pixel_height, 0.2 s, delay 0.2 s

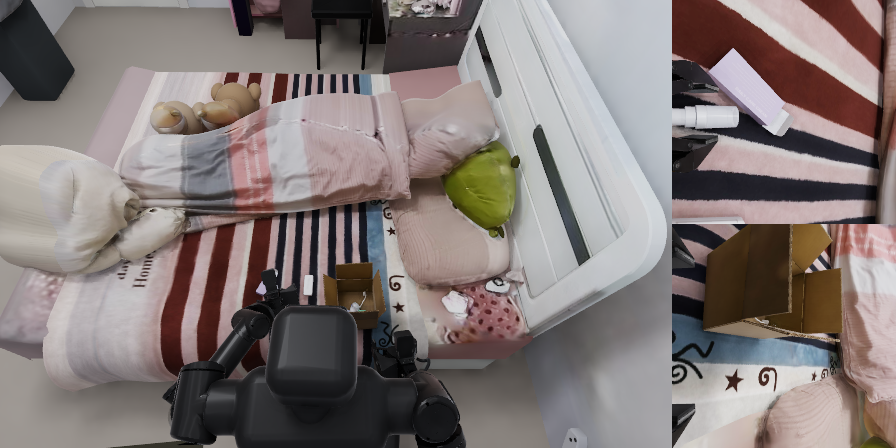R 182 1226 373, -15 55 82, 99 2 17, 105. L -221 1332 564, -19 76 62, 96 0 28, 40. Camera 1360, 1 83 55, 100 -1 0

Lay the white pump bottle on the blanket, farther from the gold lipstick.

L275293020500500500496
